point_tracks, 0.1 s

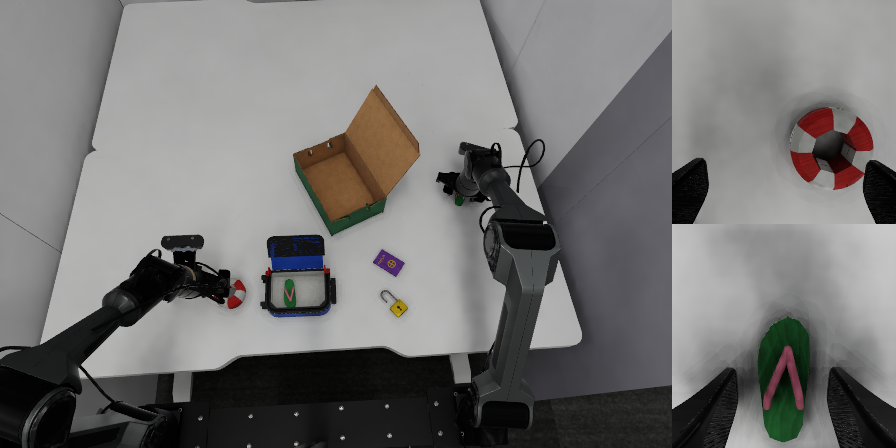R 319 -77 1067, 9 22 97, 94 31 -16, 49. L -280 127 885, 0 19 98, 100 0 0, 90. Camera 939, -1 -44 -90
0: (472.0, 178.2, 0.950)
1: (448.4, 189.4, 1.073)
2: (475.0, 197.5, 1.062)
10: (182.3, 281.2, 0.767)
11: (229.1, 284.6, 0.885)
12: (176.8, 284.4, 0.885)

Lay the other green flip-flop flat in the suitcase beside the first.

0: (472.6, 178.2, 0.951)
1: (450.5, 189.4, 1.072)
2: (473.5, 196.5, 1.063)
10: (182.3, 281.3, 0.767)
11: (229.1, 284.6, 0.885)
12: (176.8, 284.4, 0.885)
